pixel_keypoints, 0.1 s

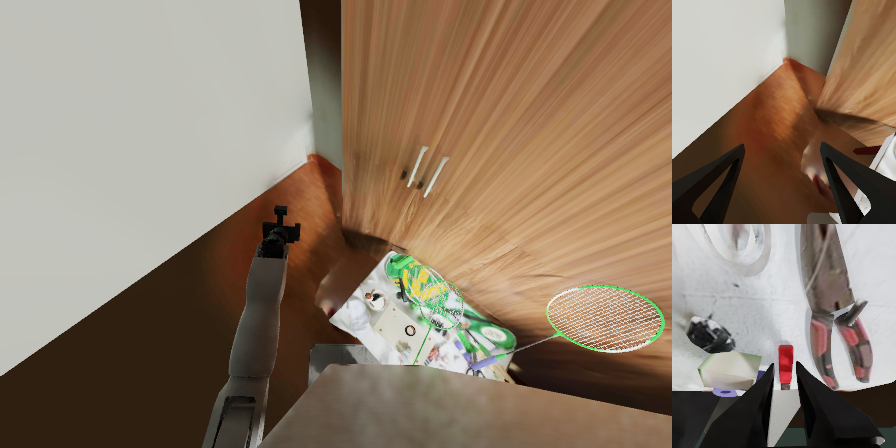R 433 749 928, -1 55 84, 77 54 -34, 27. L -206 7 856, -6 -33 94, 99 8 10, 89. Base. Camera 1208, -3 -50 -86

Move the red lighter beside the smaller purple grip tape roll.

R611759497592745500604762496
